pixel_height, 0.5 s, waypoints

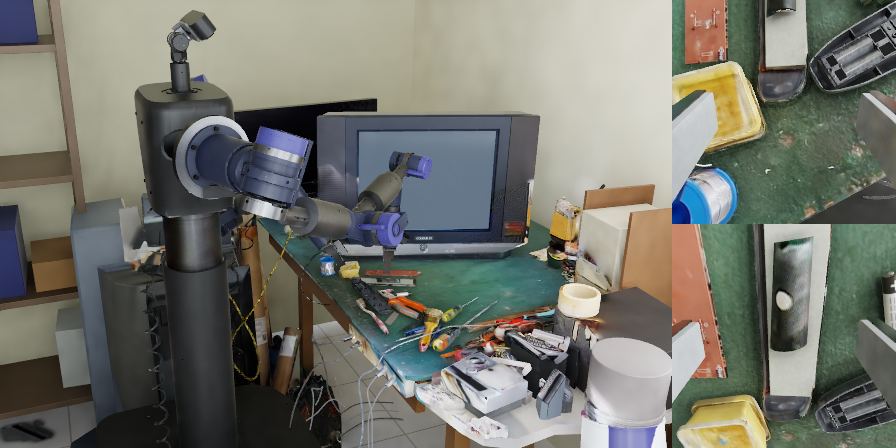R 147 813 1895, -6 100 5, -5 5 -100, 70. L 17 789 1892, 55 83 3, -10 10 -99, 62. Camera 876, 0 34 94, 100 0 0

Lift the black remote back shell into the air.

R384245118541476529500 L342256087500500500501
